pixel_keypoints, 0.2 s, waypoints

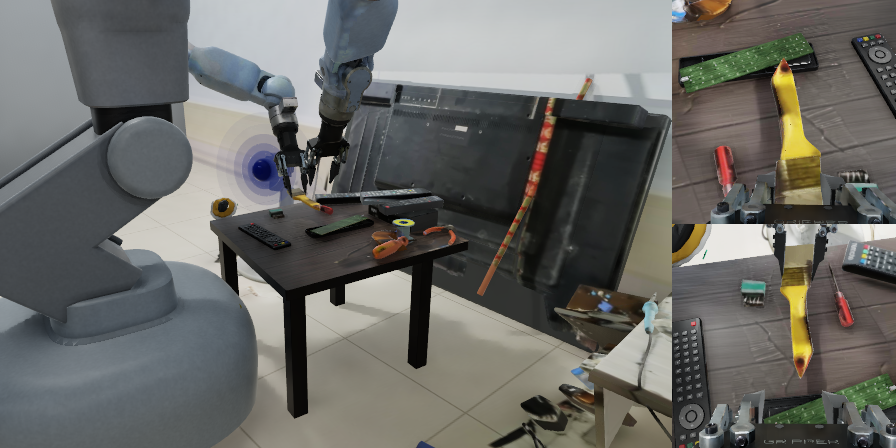R -36 -100 1217, -19 71 68, 90 -14 40, 48. L -100 -82 1392, 20 95 -24, -94 12 -32, 37. Camera 448, 0 -94 -34

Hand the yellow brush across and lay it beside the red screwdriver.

R499368476474436476504430479 L453403512455465514470463512
